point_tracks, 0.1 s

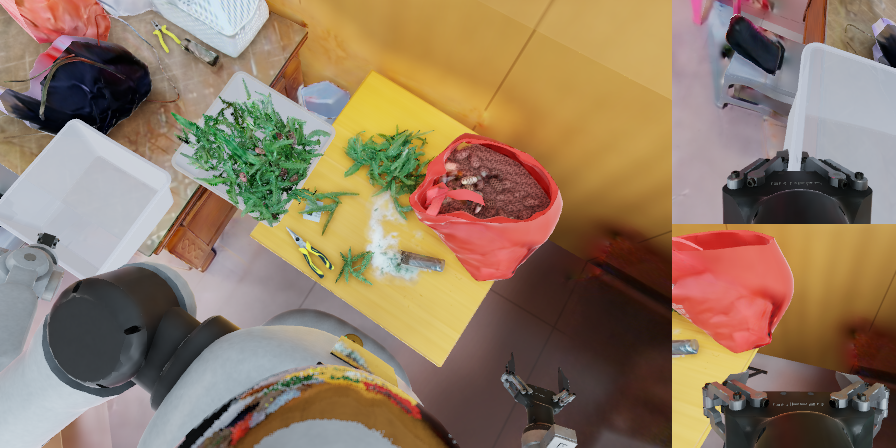R 437 297 1069, 24 -60 76, 96 28 -8, 102. L -663 48 1126, -39 -16 91, 38 -92 0, 8. Camera 1234, 0 -25 -97
0: (539.6, 407.9, 0.977)
1: (508.0, 351.1, 1.074)
2: (563.0, 368.0, 1.063)
10: (40.5, 256.3, 1.017)
11: (51.2, 239.4, 1.126)
12: (46.6, 250.5, 1.126)

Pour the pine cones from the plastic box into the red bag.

10: (49.5, 257.9, 1.046)
11: (58.7, 242.6, 1.155)
12: (55.5, 250.5, 1.155)
